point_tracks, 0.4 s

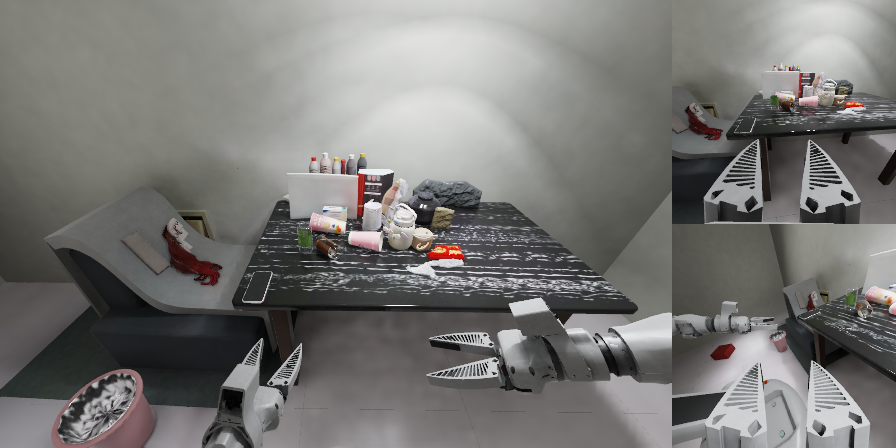R 197 266 483, -85 28 45, 38 -27 89, 84. L -128 284 560, 12 -22 97, 99 7 -11, 82. Base. Camera 676, 0 -84 -54
0: (507.2, 356.6, 0.429)
1: (435.9, 381.3, 0.437)
2: (436.8, 340.8, 0.529)
10: (256.9, 395.5, 0.444)
11: (301.6, 351.5, 0.555)
12: (258.3, 345.7, 0.566)
base: (0.000, 0.000, 0.000)

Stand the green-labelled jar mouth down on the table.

0: (507.2, 356.6, 0.429)
1: (435.8, 381.8, 0.436)
2: (436.8, 340.5, 0.530)
10: (257.0, 395.3, 0.444)
11: (302.1, 351.4, 0.555)
12: (258.1, 345.6, 0.566)
base: (0.019, 0.003, -0.002)
